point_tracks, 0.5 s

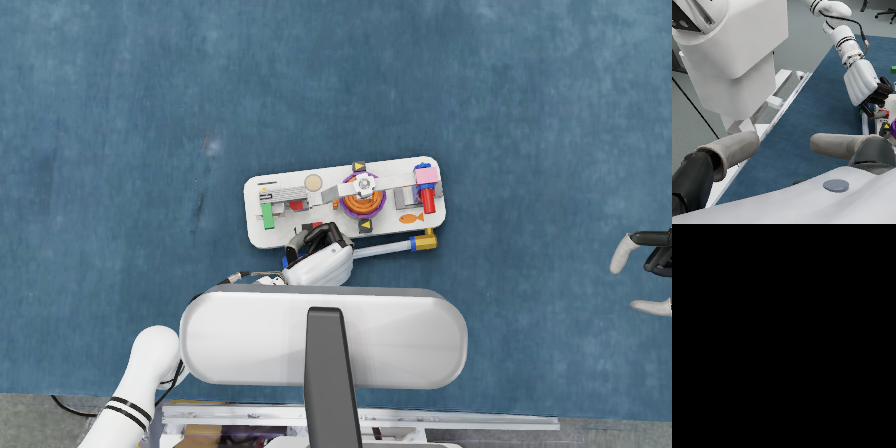R 347 74 830, -86 46 24, -42 -89 20, 36, tips -2 91 129, -16 122 152, -14 79 81, -30 80 71, -46 83 61. L -30 15 1086, -8 -48 87, 99 -12 2, 25, tips 0 91 123, 20 116 146, 18 80 82, 34 81 71, 54 79 71. Camera 1120, 0 -15 -99
0: (729.4, 240.6, 0.801)
1: (640.7, 307.8, 0.825)
2: (617.1, 265.1, 0.836)
3: (-0.002, 0.091, 0.129)
4: (-0.016, 0.122, 0.152)
5: (-0.014, 0.079, 0.081)
6: (-0.030, 0.080, 0.071)
7: (-0.046, 0.083, 0.061)
10: (321.4, 275.8, 0.981)
11: (331.5, 231.9, 1.087)
12: (302.3, 235.3, 1.086)
13: (0.000, 0.091, 0.123)
14: (0.020, 0.116, 0.146)
15: (0.018, 0.080, 0.082)
16: (0.034, 0.081, 0.071)
17: (0.054, 0.079, 0.071)

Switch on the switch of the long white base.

0: (729.3, 240.7, 0.802)
1: (641.6, 309.7, 0.824)
2: (616.0, 263.3, 0.837)
3: (-0.002, 0.092, 0.128)
10: (322.3, 273.3, 0.994)
11: (332.1, 230.0, 1.099)
12: (304.0, 233.3, 1.098)
13: (-0.001, 0.092, 0.122)
